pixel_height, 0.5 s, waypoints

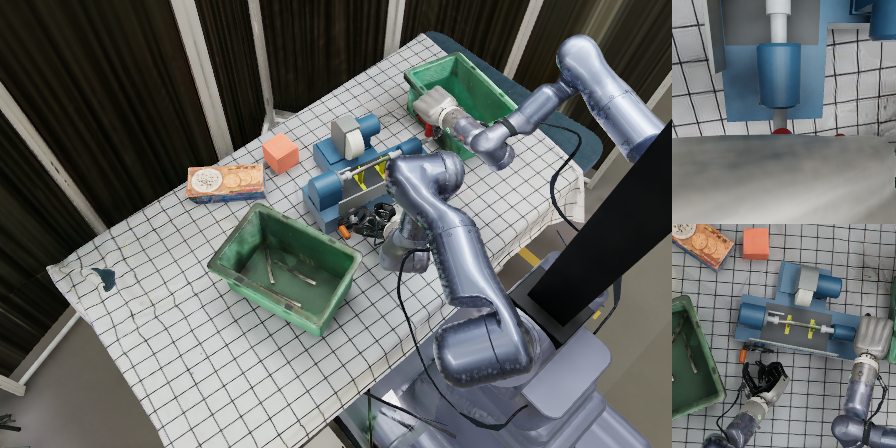R 239 922 855, -4 100 8, -48 -9 87, 22, tips -12 95 116, -28 115 142, -27 72 89, -41 85 76, -54 84 63. L 58 1004 614, -86 47 19, 49 69 54, 33, tips 2 97 116, 18 126 137, 22 85 85, 38 88 75, 62 88 84. Camera 1081, 0 85 53, 100 0 0

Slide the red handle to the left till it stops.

R426131158499499501485l500500500 L351232061495508507508t500500500i500500500m500500500r500500500l500500500
